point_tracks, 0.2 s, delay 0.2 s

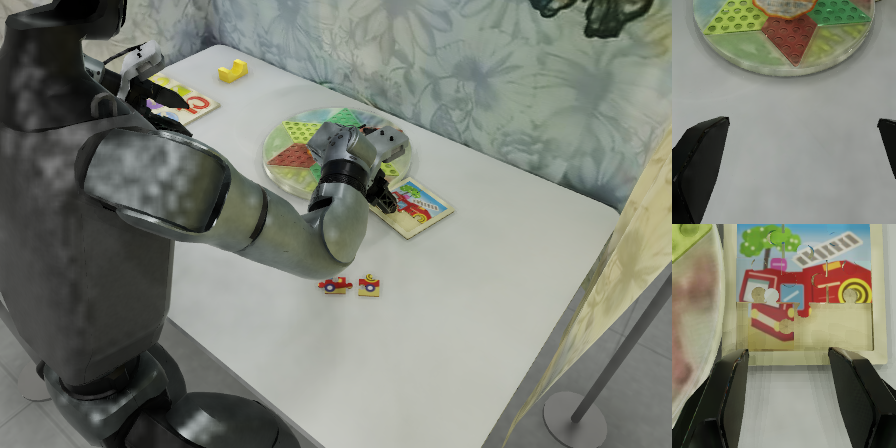R 72 -36 821, 45 37 81, 60 54 -59, 42. L -242 -167 822, 79 29 55, 25 67 -70, 81. Camera 579, 0 -72 -70
0: (348.5, 166.6, 0.724)
1: (368.5, 191.9, 0.839)
2: (394.0, 211.9, 0.803)
10: (106.2, 86.6, 0.756)
11: (185.1, 136.5, 0.786)
12: (182.7, 103.2, 0.857)

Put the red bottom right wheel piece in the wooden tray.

0: (352.1, 192.4, 0.679)
1: (361.1, 211.9, 0.800)
2: (394.7, 229.4, 0.771)
10: (106.1, 86.7, 0.756)
11: (185.1, 136.7, 0.786)
12: (182.6, 103.3, 0.858)
